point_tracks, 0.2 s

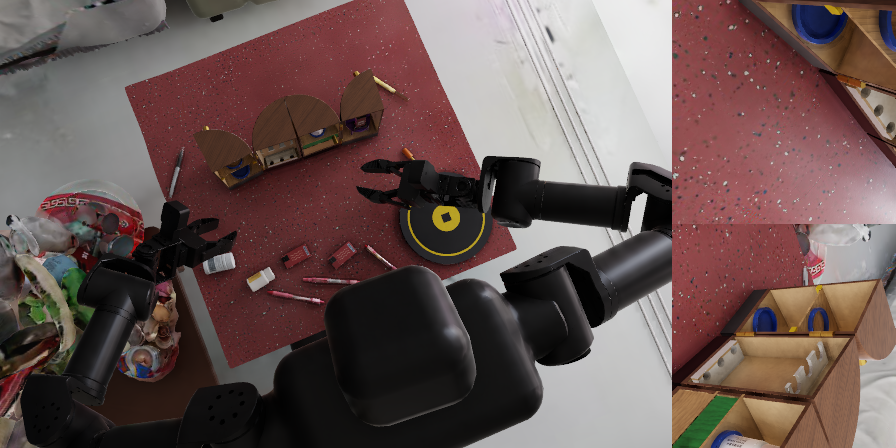R 63 -98 1173, -86 -15 49, 24 -96 13, 39. L -264 15 1261, 53 -29 80, 80 48 -35, 53. Camera 1349, 0 -13 -99
0: (415.2, 185.6, 1.113)
1: (361.4, 192.4, 1.169)
2: (367.6, 166.9, 1.176)
10: (186.4, 247.0, 1.166)
11: (236.0, 238.0, 1.248)
12: (213.5, 222.8, 1.274)

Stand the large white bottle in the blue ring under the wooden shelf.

0: (415.2, 185.6, 1.113)
1: (361.4, 192.5, 1.169)
2: (367.5, 167.0, 1.176)
10: (187.0, 246.1, 1.158)
11: (234.7, 243.3, 1.249)
12: (212.9, 224.9, 1.271)
